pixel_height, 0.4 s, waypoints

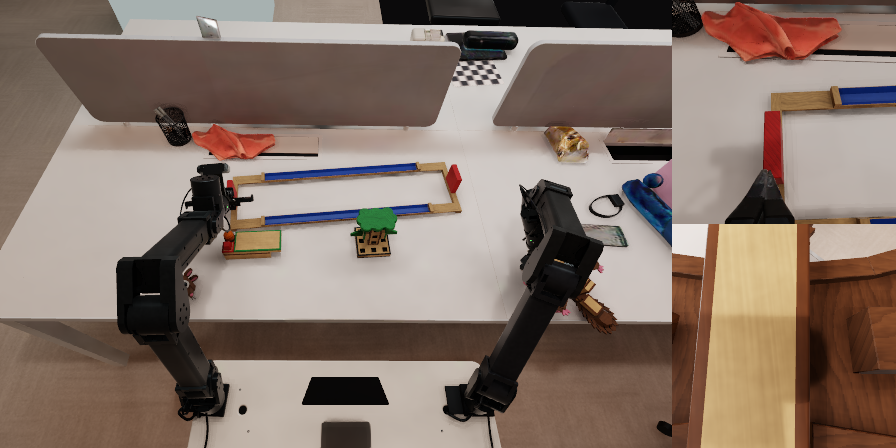R 583 867 409, 45 79 -41, -74 8 -67, 31. L -290 799 596, -8 59 80, 99 -1 11, 0. Camera 915, 2 85 53, 100 -2 0

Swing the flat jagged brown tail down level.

R549278043484500497469 L225193117
